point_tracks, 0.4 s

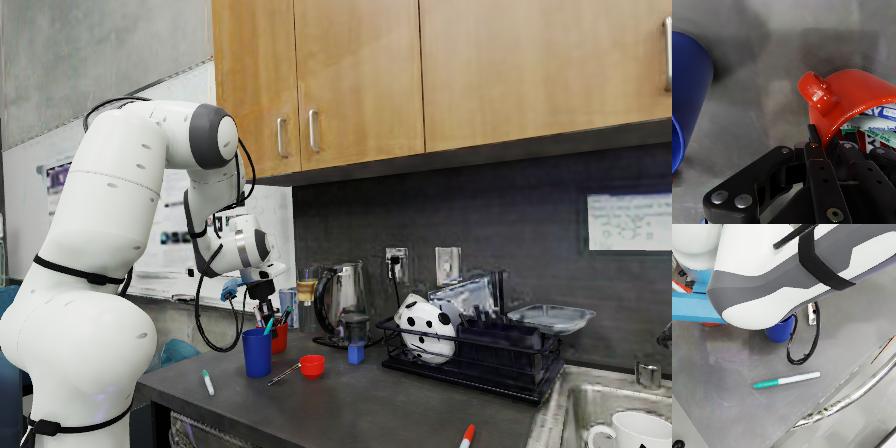R -179 310 1070, 23 97 13, -19 -9 98, 9. Camera 372, -5 -100 -1
0: (262.4, 293.3, 1.054)
1: (273.2, 335.0, 1.055)
2: (272.9, 331.2, 1.084)

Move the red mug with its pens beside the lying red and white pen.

0: (262.4, 287.0, 1.051)
1: (273.3, 328.2, 1.056)
2: (273.1, 325.7, 1.076)
